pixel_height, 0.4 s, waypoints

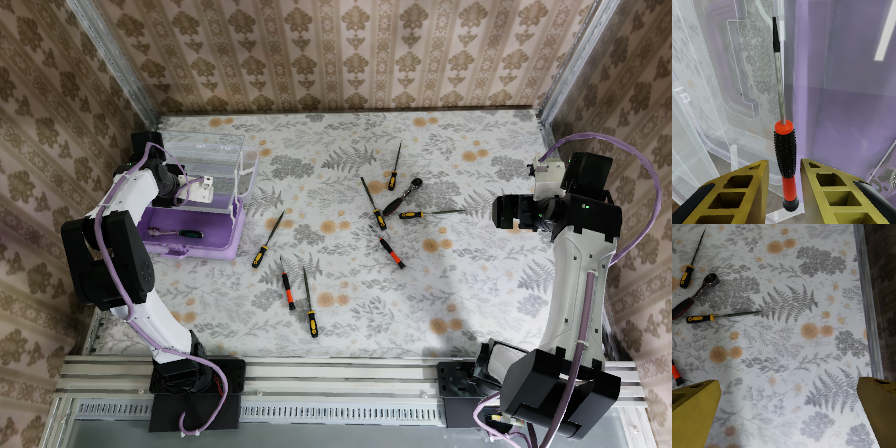R 341 728 424, 2 82 57, 100 -1 -2, 93. L -431 857 584, -13 88 46, -10 45 -89, 19. Camera 954, -4 87 49, 100 5 0

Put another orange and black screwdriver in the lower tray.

R528211226500500500501 L164179184501497497499
